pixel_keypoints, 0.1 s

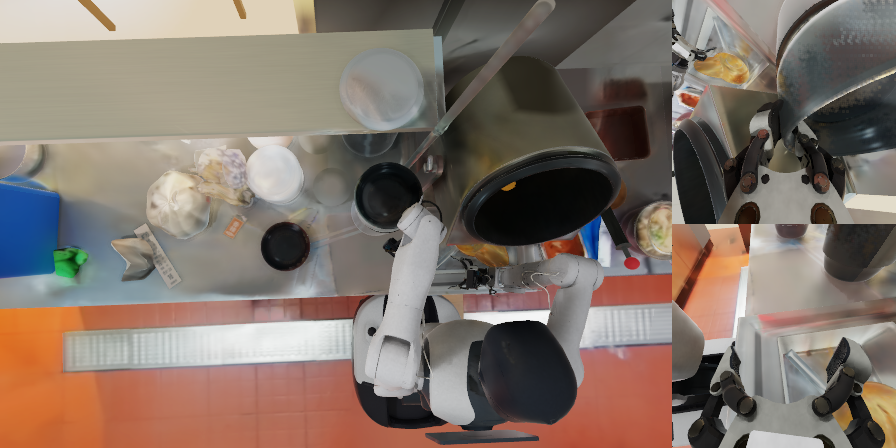R 448 192 1498, -94 -7 33, 10 -99 6, 121. L 229 -22 1146, 9 -11 99, -78 -63 0, 8. Camera 1579, 0 -7 -100

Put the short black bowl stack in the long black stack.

R643576500 L578495508571487507576493507
